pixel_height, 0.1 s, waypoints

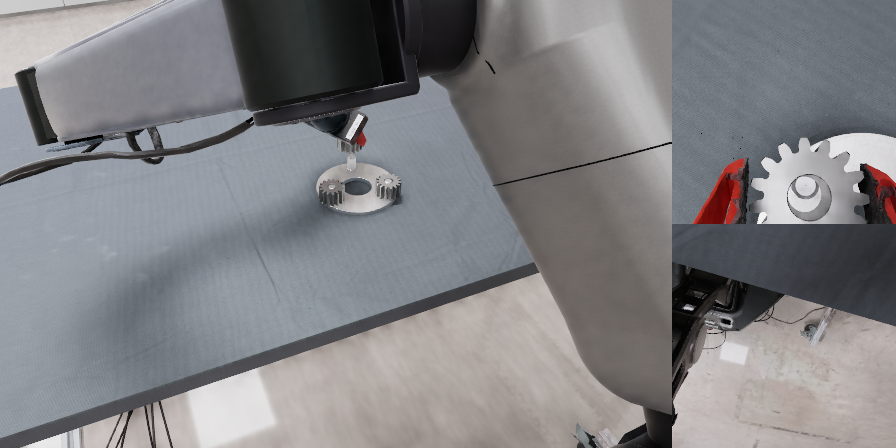R 360 396 678, 13 94 -31, 77 10 63, 98. L 24 508 801, 43 76 50, 76 0 -65, 42. Camera 579, 0 66 75, 100 0 0

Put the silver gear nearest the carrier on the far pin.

L351141065500500500458
